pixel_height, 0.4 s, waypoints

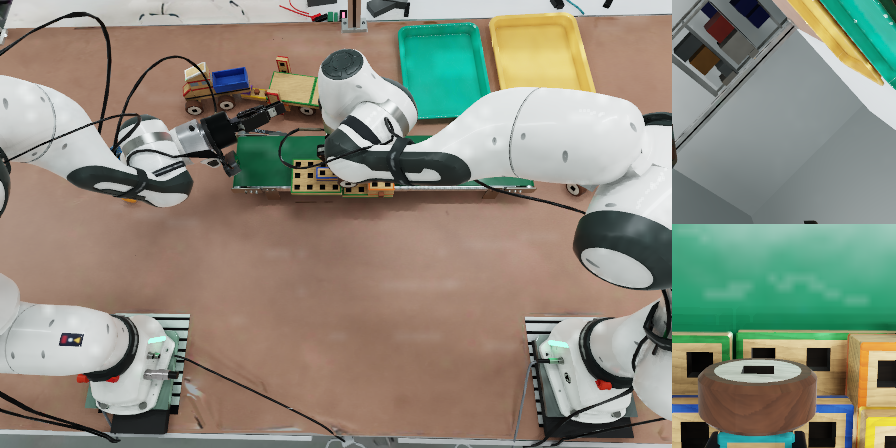R -6 873 431, 2 100 -2, 100 -2 -2, 32. L -162 774 537, 91 0 41, -29 71 64, 43. Camera 1024, -4 95 31, 100 4 0

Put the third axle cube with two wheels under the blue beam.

R349169145500500500469 L279107250500500500501
